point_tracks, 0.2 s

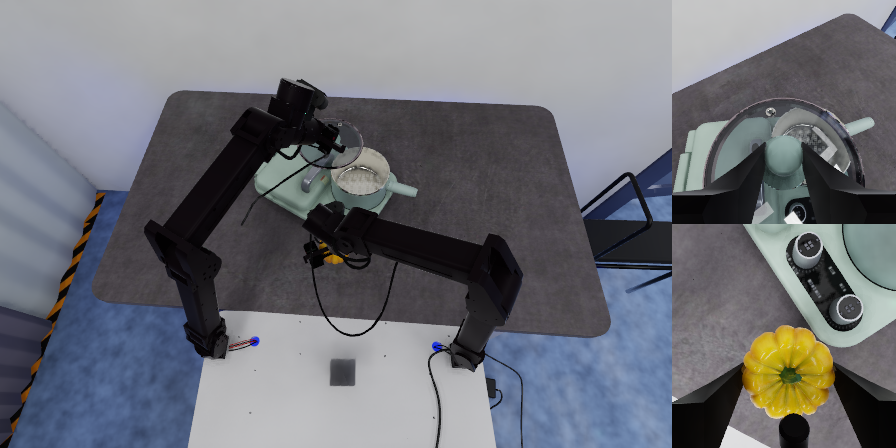R -3 58 879, -13 14 98, 91 -37 17, 78. L -15 -211 812, 49 -20 85, 77 56 -31, 30. Camera 920, -1 -46 -89
0: (342.0, 242.9, 0.761)
1: (316.8, 254.8, 0.870)
2: (352.7, 239.6, 0.887)
10: (299.4, 131.4, 0.710)
11: (337.8, 137.9, 0.805)
12: (321.1, 127.5, 0.820)

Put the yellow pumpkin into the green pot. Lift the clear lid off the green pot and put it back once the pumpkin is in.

0: (345.5, 227.6, 0.742)
1: (326.7, 238.3, 0.854)
2: (348.0, 229.1, 0.865)
10: (280.2, 131.2, 0.702)
11: (316.8, 133.1, 0.799)
12: (310.3, 128.9, 0.805)
